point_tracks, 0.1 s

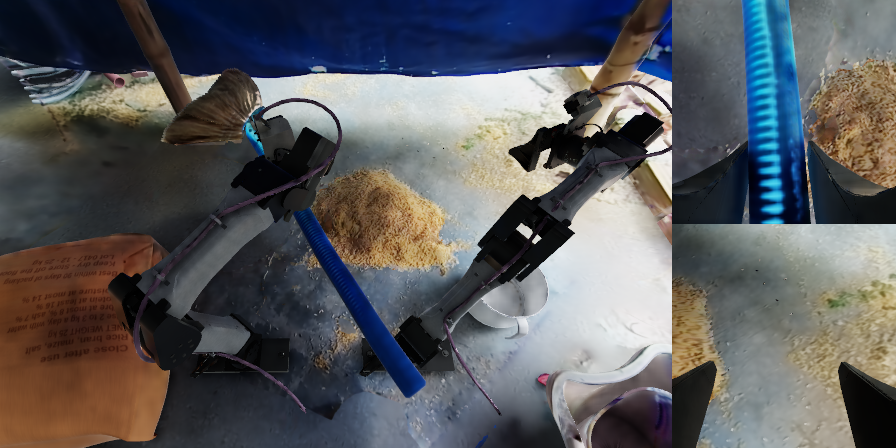R 450 -186 814, -43 -58 69, 90 -36 25, 87. L -107 -87 746, -30 -37 88, 92 -37 15, 39. Camera 867, 1 -53 -85
0: (575.2, 168.5, 0.731)
1: (511.1, 151.6, 0.801)
2: (545.9, 137.5, 0.828)
10: (296.8, 200.3, 0.640)
11: (298.6, 178.4, 0.750)
12: (272.8, 188.0, 0.741)

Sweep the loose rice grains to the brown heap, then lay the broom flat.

0: (575.2, 168.5, 0.731)
1: (511.1, 151.5, 0.801)
2: (545.9, 137.4, 0.828)
10: (301.8, 199.0, 0.685)
11: (296.1, 182.2, 0.794)
12: (287.4, 183.5, 0.790)
